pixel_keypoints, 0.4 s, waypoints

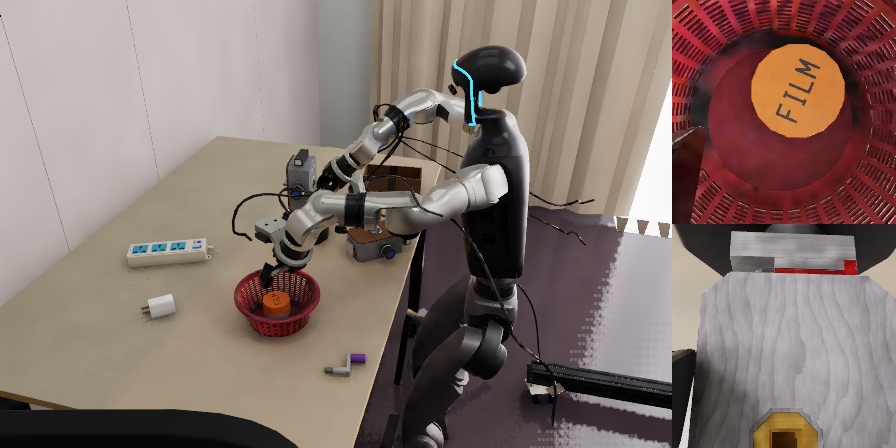R -51 -74 1370, -68 56 48, -18 51 -84, 81. L -108 102 1101, -32 59 74, 71 -37 60, 73. Camera 756, 0 -86 -51

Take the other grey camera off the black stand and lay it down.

R505417509476446511467477507 L461526500464562502425594498
